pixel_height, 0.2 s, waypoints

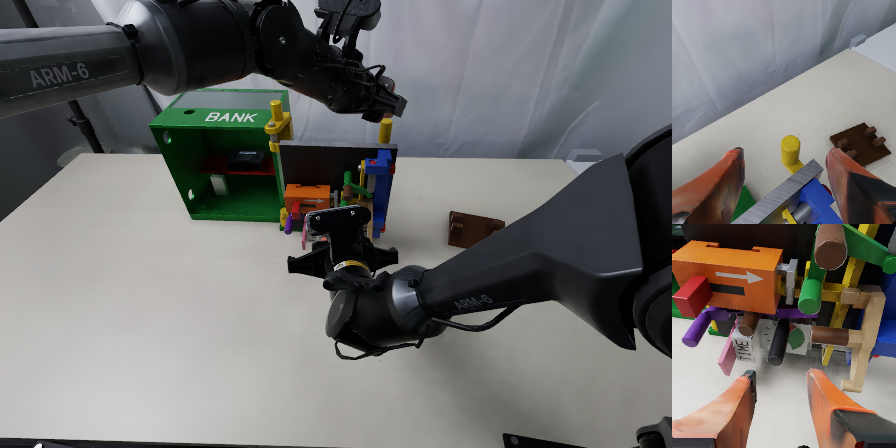R 3 387 350, -11 46 88, 99 1 12, 37. L 52 183 448, 54 52 66, 76 3 -64, 55. Camera 481, 0 70 72, 100 0 0

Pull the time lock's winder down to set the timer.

R335241097501500501499 L370116276493499502501
